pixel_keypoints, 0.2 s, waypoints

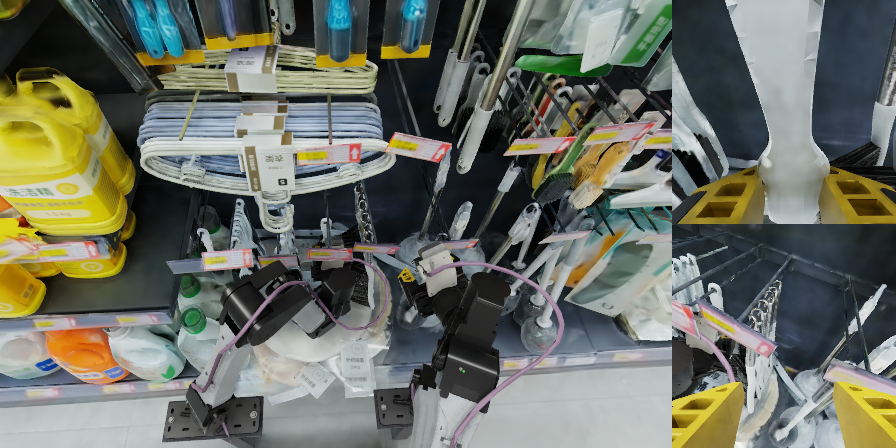R 166 81 750, -25 -54 81, 91 -42 0, 56. L -24 56 1025, -16 -75 64, 99 -11 12, 29. Camera 1245, 0 -57 -82

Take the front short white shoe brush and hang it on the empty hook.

R618631500568577500605550500 L498590502495531501488532504
